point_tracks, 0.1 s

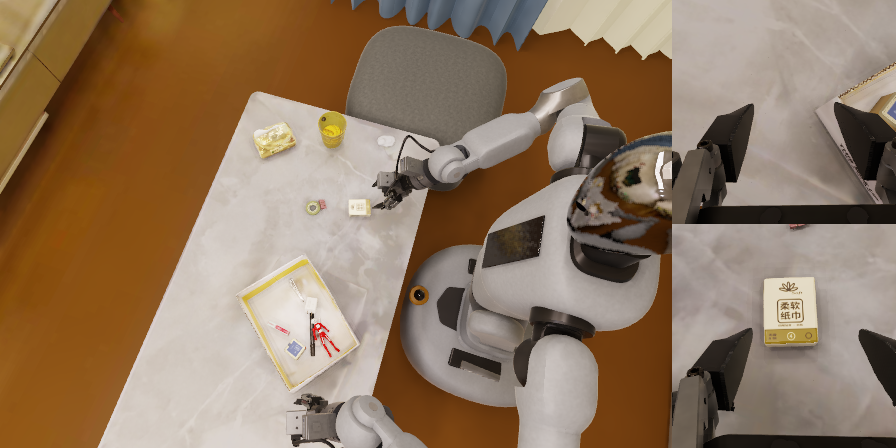R 120 -86 1366, -58 24 77, 2 -95 31, 72. L -95 465 1048, -50 30 81, -5 -94 32, 58. Camera 1360, 1 -31 -95
0: (400.8, 185.0, 1.273)
1: (374.2, 210.6, 1.352)
2: (374.0, 183.3, 1.381)
10: (320.1, 419.5, 0.951)
11: (296.4, 399.1, 1.061)
12: (296.9, 434.1, 1.036)

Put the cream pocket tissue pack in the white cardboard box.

0: (397.5, 187.7, 1.281)
1: (372.7, 213.6, 1.362)
2: (372.1, 186.5, 1.391)
10: (319.4, 422.4, 0.945)
11: (295.3, 401.5, 1.054)
12: (295.9, 436.9, 1.029)
